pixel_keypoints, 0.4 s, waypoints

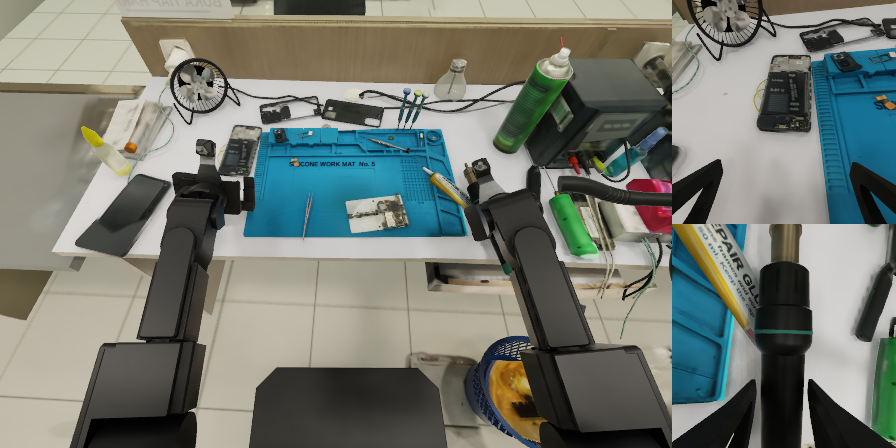R 315 -12 608, 32 3 95, 90 -32 -30, 39. L -235 -90 628, -7 -46 89, 99 5 10, 99. Base. Camera 569, -1 -50 -87

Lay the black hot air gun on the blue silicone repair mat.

R645451479616463482635446499 L371471500418439500360434500 B500500500
